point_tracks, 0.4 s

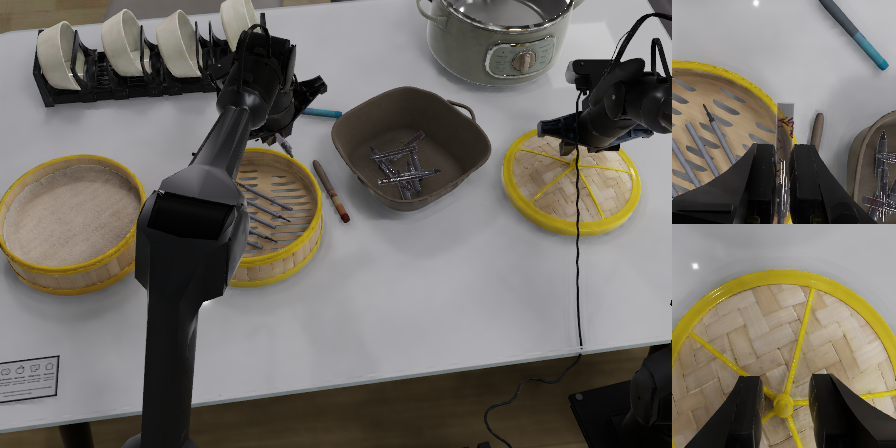R 370 -118 1202, -3 18 98, 100 -2 3, 24. L -86 -131 1126, -2 27 96, 84 -52 17, 6. Camera 966, 1 -60 -80
0: (608.8, 121.7, 1.084)
1: (565.5, 146.5, 1.201)
2: (593.8, 146.0, 1.203)
10: (270.8, 96.0, 1.010)
11: (283.5, 127.5, 1.128)
12: (267.8, 136.8, 1.124)

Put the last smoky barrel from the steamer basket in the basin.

0: (608.8, 121.7, 1.084)
1: (565.4, 146.4, 1.201)
2: (593.9, 146.0, 1.203)
10: (311.7, 77.7, 1.004)
11: (328.9, 102.4, 1.122)
12: (315.3, 106.1, 1.123)
